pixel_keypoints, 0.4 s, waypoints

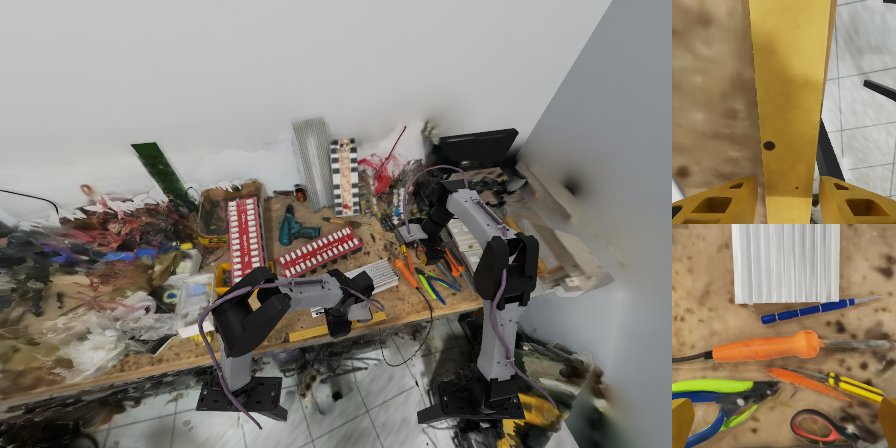R 247 79 879, -31 68 66, -37 -73 58, 94. L 4 306 846, -1 64 77, 23 75 -62, 30. Camera 866, 0 -62 -78

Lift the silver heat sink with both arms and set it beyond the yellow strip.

R588504492579565493560522493 L504609458505645467502625461
